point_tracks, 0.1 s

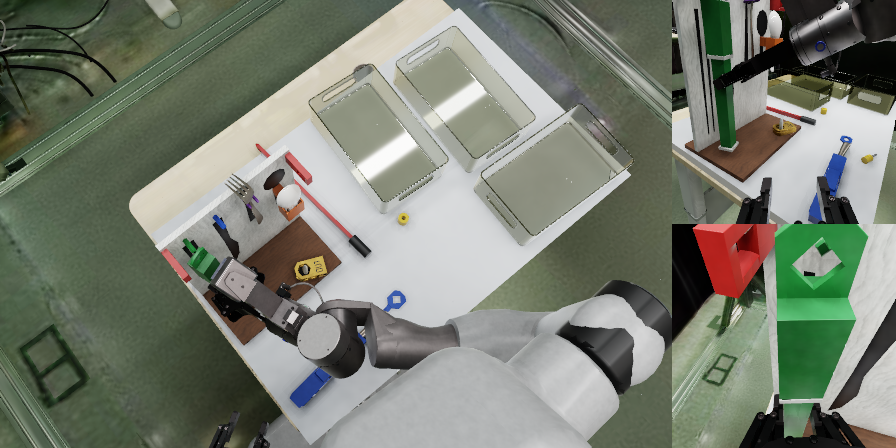R -187 95 1061, -71 -27 65, 54 -80 26, 23. L -138 317 1027, 33 -87 36, 94 27 -22, 42. Camera 1206, 0 -31 -95
0: (268.8, 308.3, 0.984)
1: (213.5, 293.0, 1.056)
2: (229.0, 271.3, 1.067)
10: (218.0, 503.3, 0.983)
11: (266.5, 432.0, 1.020)
12: (230.5, 418.6, 1.034)

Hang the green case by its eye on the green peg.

0: (267.5, 306.6, 0.985)
1: (216.4, 285.3, 1.060)
2: (223.6, 275.2, 1.065)
10: (218.0, 503.2, 0.983)
11: (266.8, 431.9, 1.020)
12: (230.1, 418.4, 1.034)
